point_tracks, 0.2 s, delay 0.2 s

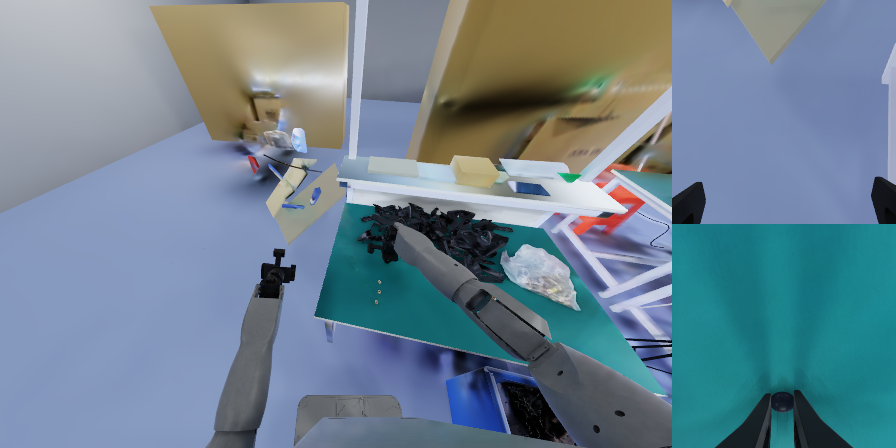R 252 182 936, 1 69 72, 13 -72 68, 12. L -243 190 834, -11 -13 98, 99 11 12, 89. Base. Camera 817, 0 -69 -72
0: (391.7, 246.0, 0.849)
1: (386.8, 263.4, 0.925)
2: (386.5, 257.9, 0.947)
10: (275.6, 278.0, 0.716)
11: (293.7, 267.7, 0.841)
12: (268.5, 265.8, 0.827)
base: (0.000, 0.000, 0.000)

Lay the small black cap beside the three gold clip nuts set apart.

0: (390.8, 246.1, 0.847)
1: (385.9, 263.2, 0.924)
2: (385.6, 258.4, 0.943)
10: (275.6, 278.0, 0.716)
11: (293.7, 267.7, 0.841)
12: (268.5, 265.7, 0.827)
base: (0.000, 0.000, 0.001)
